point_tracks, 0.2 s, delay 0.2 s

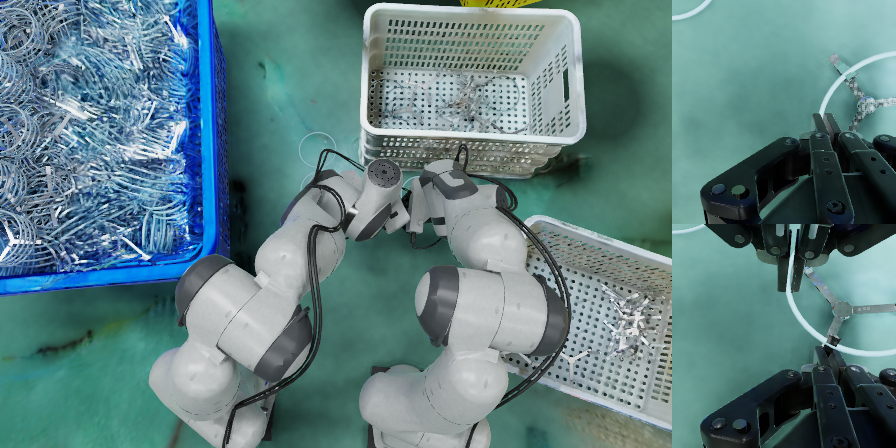R 162 -30 1329, -62 6 78, 15 -97 20, 6. L 102 -18 1291, 1 25 97, 22 -95 24, 5. Camera 1317, -2 -21 -98
0: (426.3, 209.7, 1.235)
1: (392.9, 217.9, 1.326)
2: (394.1, 208.9, 1.332)
10: (376.6, 204.7, 1.174)
11: (374.3, 213.0, 1.294)
12: (372.5, 221.7, 1.288)

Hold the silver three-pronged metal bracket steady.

0: (426.0, 210.6, 1.235)
1: (392.8, 217.9, 1.327)
2: (393.7, 211.1, 1.331)
10: (376.8, 204.4, 1.175)
11: (374.9, 215.0, 1.293)
12: (373.5, 221.9, 1.288)
